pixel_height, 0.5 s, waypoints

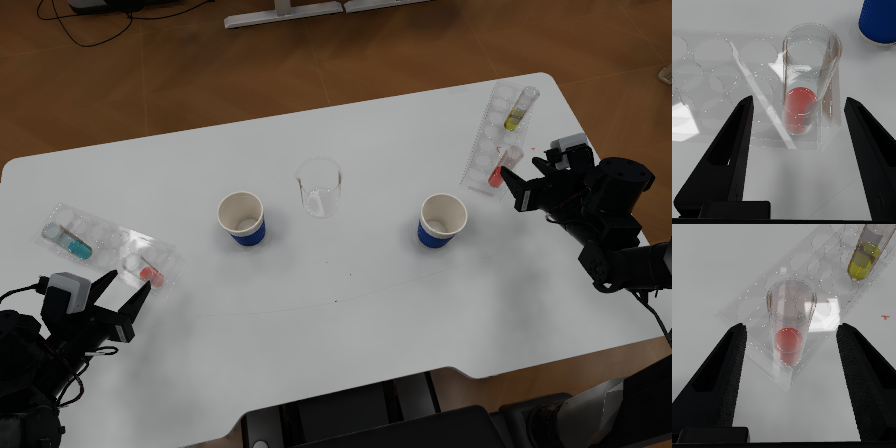R 317 586 382, -27 42 87, 96 -1 30, 54. L -321 609 185, 27 42 87, 95 1 -30, 53. Camera 702, 0 90 43, 100 0 0

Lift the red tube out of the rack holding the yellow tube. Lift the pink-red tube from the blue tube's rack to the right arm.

R513161104501500500495 L140273080500501500496
